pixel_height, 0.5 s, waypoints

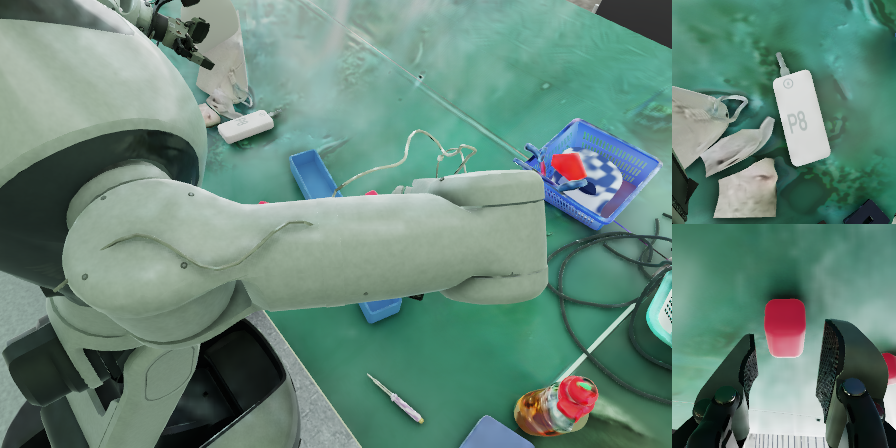R 162 795 501, 10 94 31, -95 0 30, 37. L -300 599 936, 78 59 21, 26 0 -96, 121. Camera 847, 0 82 58, 100 0 0

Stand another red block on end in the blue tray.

R410249022500499499499
